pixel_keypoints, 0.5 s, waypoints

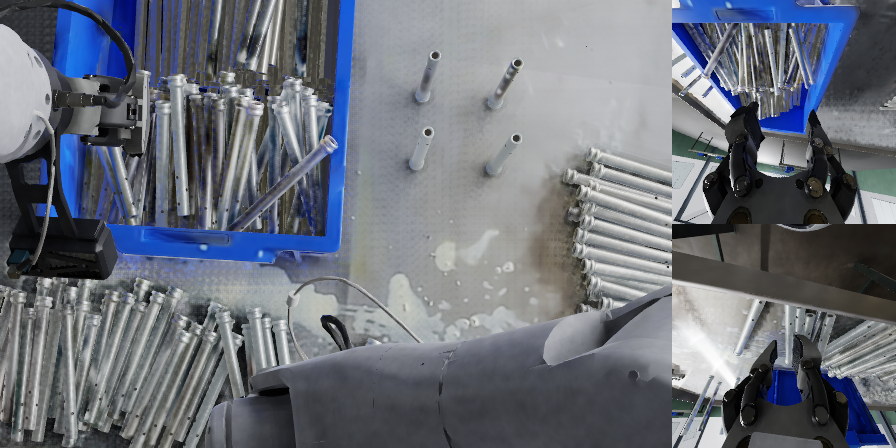R -40 163 931, -1 3 100, -99 13 -1, 21. L -188 -86 766, 15 -5 99, -99 -4 15, 60. Camera 968, 0 -16 -99

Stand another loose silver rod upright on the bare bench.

R458784512481749510444757510 L194320500213335500315339499
